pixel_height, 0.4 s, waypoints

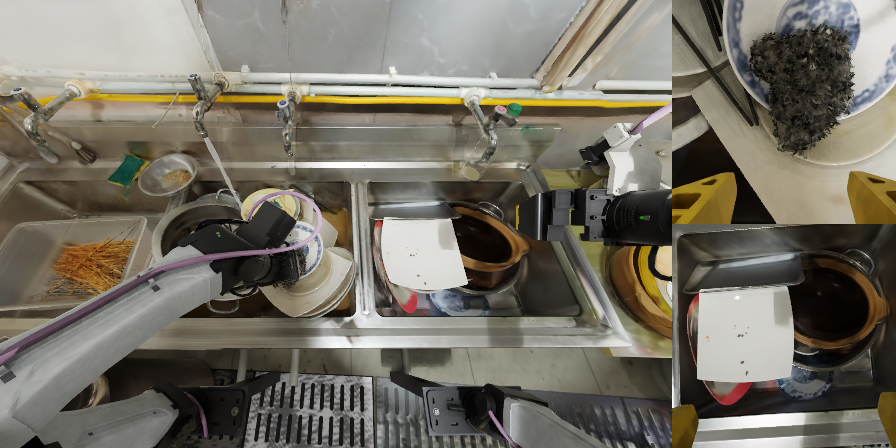R 332 313 176, -1 87 49, 100 0 0, 94. L -135 544 164, 4 98 21, 98 -8 19, 56. Camera 618, 0 88 47, 100 0 0

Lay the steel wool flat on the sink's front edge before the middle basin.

R559218305 L277271074500499500496
